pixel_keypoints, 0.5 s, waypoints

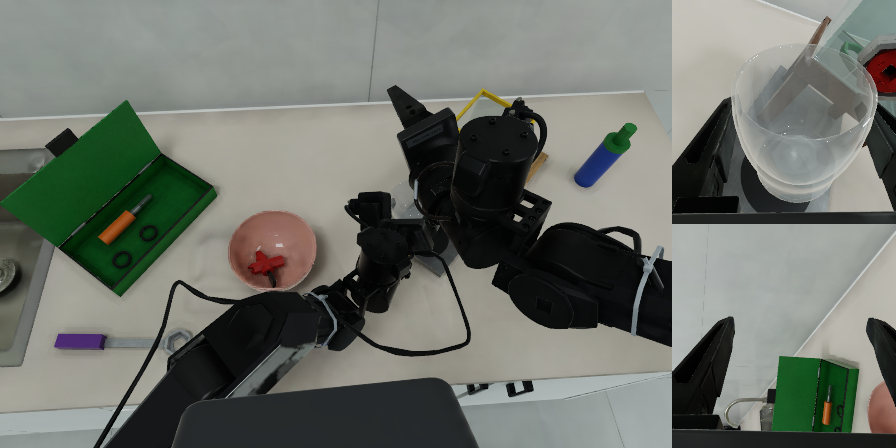R 80 -116 501, -28 -70 66, 37 55 75, 76. L 124 -31 708, 41 -70 59, 82 -1 -58, 70. Camera 722, 0 -47 -88

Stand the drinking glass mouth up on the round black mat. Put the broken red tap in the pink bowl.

R616452501557301497578395504 L574574533609499559581484500
